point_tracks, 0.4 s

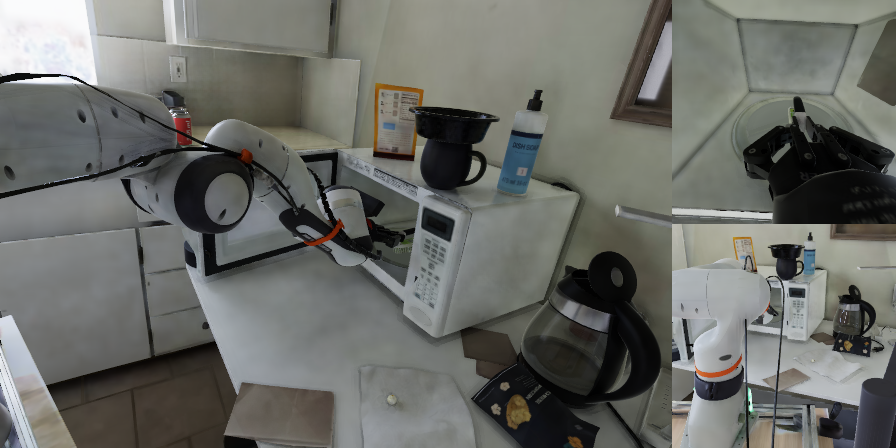R 178 36 1085, 80 11 60, 53 36 -77, 20. Camera 542, 8 -92 -39
0: (366.8, 232.4, 1.013)
1: (393.6, 233.7, 1.100)
2: (402.8, 239.2, 1.069)

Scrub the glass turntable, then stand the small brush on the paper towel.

0: (356.4, 229.5, 1.030)
1: (384.6, 232.5, 1.112)
2: (389.1, 235.2, 1.097)
